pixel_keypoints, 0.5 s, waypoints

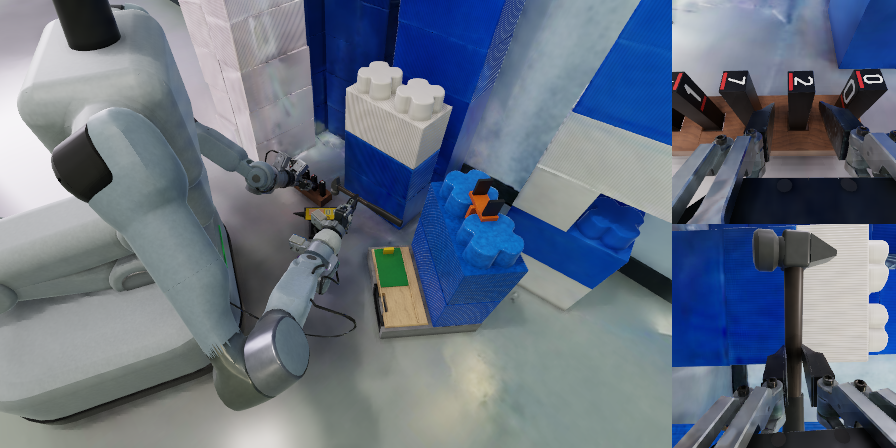R 60 -76 990, 46 -69 55, -3 -64 -77, 14. L -92 -166 1335, 53 -3 85, 72 54 -43, 40. Camera 1022, 0 -62 -79

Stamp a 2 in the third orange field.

R502504500520465494520458506 L459435505484445503472432507
